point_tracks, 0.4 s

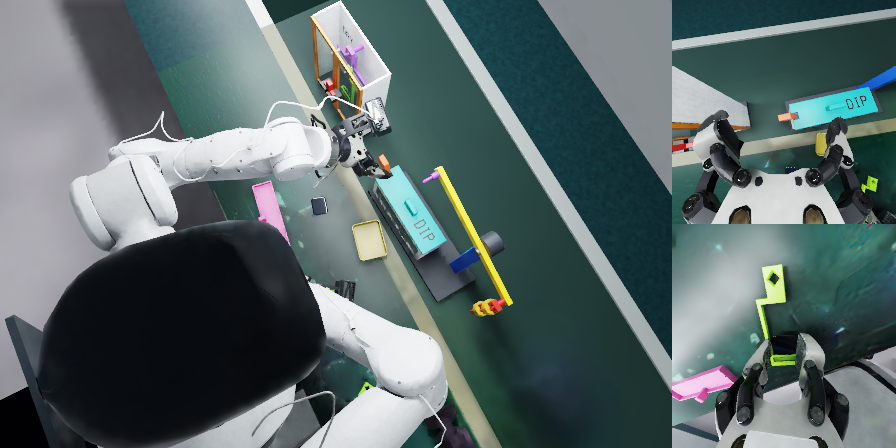R -61 182 1180, 22 23 95, -13 97 -20, 34. L 97 -164 1075, 76 -11 64, 32 92 -22, 120. Camera 1213, 0 -23 -97
0: (295.2, 296.1, 1.066)
1: (311.8, 289.2, 1.185)
2: (308.7, 312.1, 1.174)
10: (338.9, 148.8, 0.998)
11: (391.7, 177.4, 1.060)
12: (369.8, 119.8, 1.090)

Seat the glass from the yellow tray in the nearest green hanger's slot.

0: (295.1, 295.8, 1.066)
1: (312.4, 286.0, 1.187)
2: (308.3, 315.3, 1.173)
